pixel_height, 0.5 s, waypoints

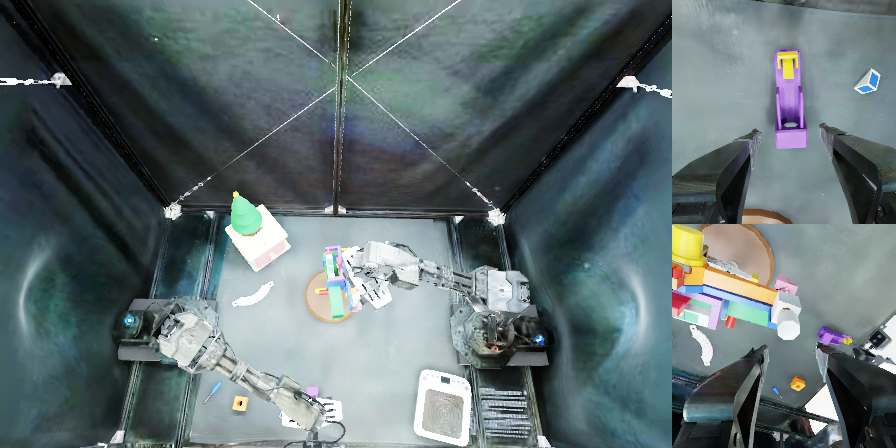R 78 923 261, -3 100 -5, 49 -3 -87, 35. L -37 1171 5, 1 100 5, -100 1 -10, 46. Camera 1256, 2 90 44, 100 -2 0

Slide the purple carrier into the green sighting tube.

R359292333500500500501 L313408061501498502499
